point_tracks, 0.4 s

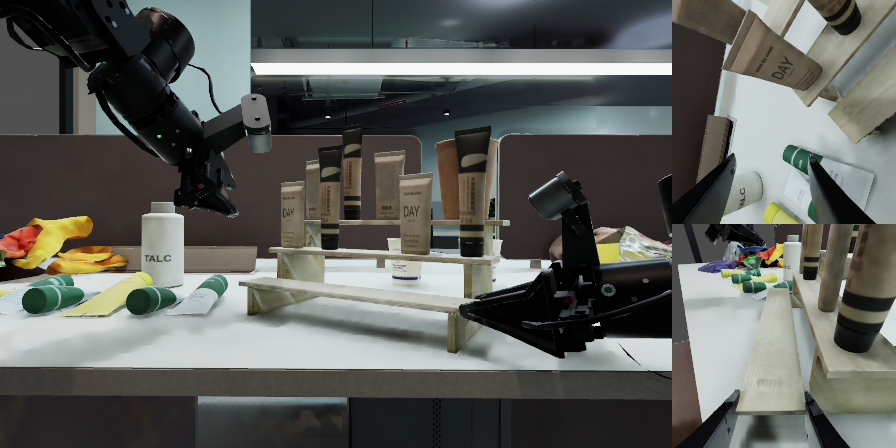R 135 76 354, -82 16 55, 56 1 83, 49. L -140 -37 502, 37 59 72, 21 70 -68, 51. Camera 116, 0 -100 0
0: (650.5, 300.3, 0.287)
1: (474.1, 314.2, 0.325)
2: (492.6, 301.2, 0.382)
10: (164.3, 124.4, 0.416)
11: (228.8, 214.6, 0.478)
12: (227.5, 178.7, 0.527)

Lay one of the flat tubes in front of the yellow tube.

0: (650.5, 300.3, 0.287)
1: (475.2, 313.4, 0.328)
2: (491.8, 301.9, 0.379)
10: (164.5, 123.3, 0.414)
11: (247.8, 198.9, 0.479)
12: (229.7, 172.9, 0.527)
